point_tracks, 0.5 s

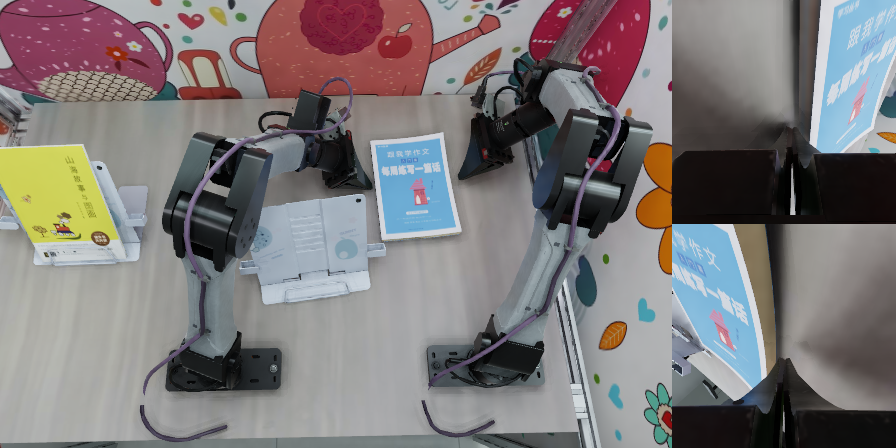R 262 -106 868, -59 32 74, 80 13 58, 0. L 63 -86 882, 72 11 68, 68 -27 -68, 0. Camera 810, -1 -35 -94
0: (517.0, 145.1, 0.778)
1: (460.8, 171.0, 0.862)
2: (467.0, 173.0, 0.873)
10: (323.6, 172.0, 0.801)
11: (370.0, 181.2, 0.876)
12: (363.0, 184.5, 0.889)

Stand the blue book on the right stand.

0: (506.7, 150.9, 0.793)
1: (451.7, 175.9, 0.874)
2: (457.7, 178.1, 0.886)
10: (325.2, 173.1, 0.800)
11: (370.8, 182.9, 0.877)
12: (363.7, 186.0, 0.890)
